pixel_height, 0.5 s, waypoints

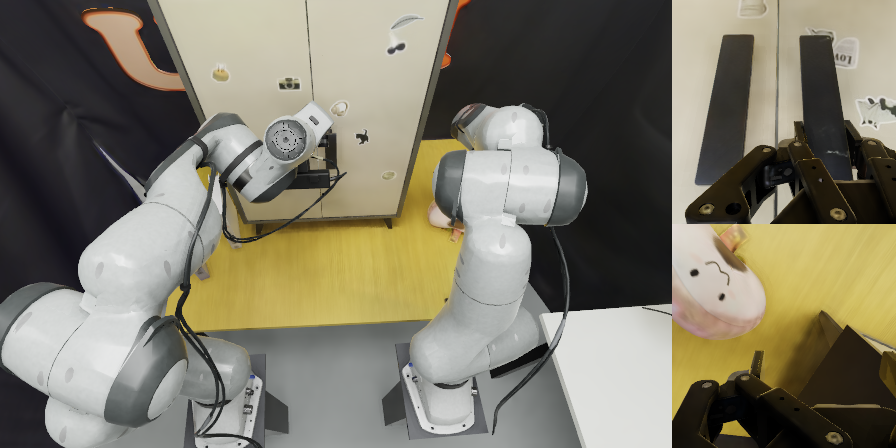R 367 1021 699, -30 95 2, -83 -25 -49, 87. L -91 758 658, -2 76 64, -100 0 -3, 32. Camera 1313, -1 87 49, 100 1 0

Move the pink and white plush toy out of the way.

R455188292500500500501 L302142554500500500525
